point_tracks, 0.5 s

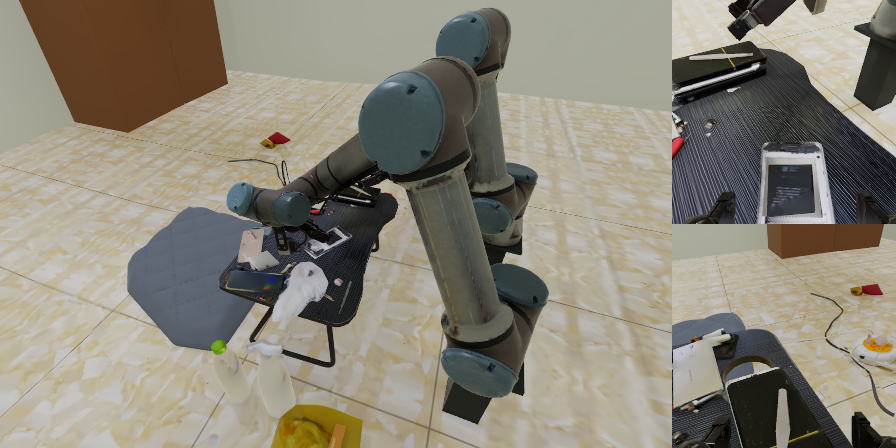R 106 -153 1225, -63 14 76, 64 -45 62, 88. L -46 19 1056, 56 26 78, 63 48 -61, 87. Camera 719, 1 -79 -61
0: (393.1, 170.6, 1.134)
1: (357.4, 185.6, 1.192)
2: (375.8, 174.0, 1.259)
10: (294.0, 219.5, 0.962)
11: (331.7, 239.7, 1.023)
12: (310.0, 221.9, 1.089)

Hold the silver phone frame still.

0: (392.5, 172.5, 1.139)
1: (356.9, 187.4, 1.197)
2: (375.0, 175.2, 1.263)
10: (294.2, 221.8, 0.966)
11: (332.2, 240.9, 1.028)
12: (310.0, 223.6, 1.093)
